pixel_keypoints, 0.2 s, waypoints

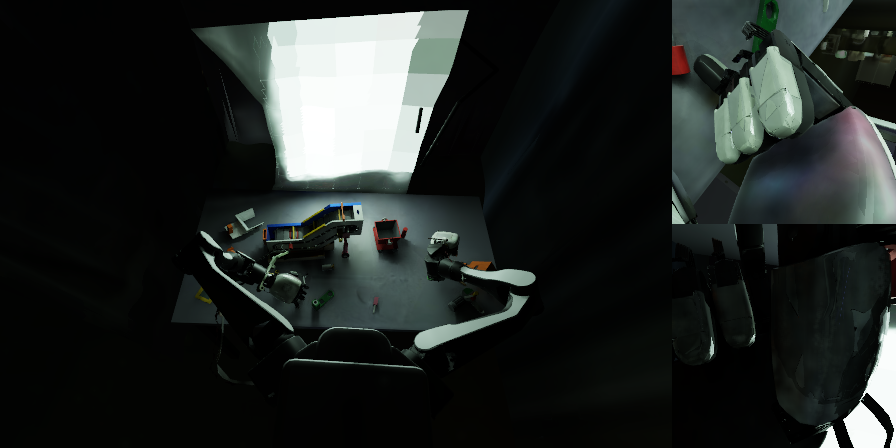R 377 128 1307, -15 43 89, -59 69 -43, 27, tips 30 97 74, 32 45 78, 27 73 8, 43 70 -3, 56 69 -17. L -150 228 1270, 8 38 92, 87 43 -25, 27, tips 27 -95 79, 27 -42 81, 22 -72 16, 38 -71 6, 54 -70 -5. Camera 1221, 2 -54 -84

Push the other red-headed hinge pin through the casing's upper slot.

R614533500604542502596560498i500500500 L455576493467597489454587491t500500500i500500500r500500500
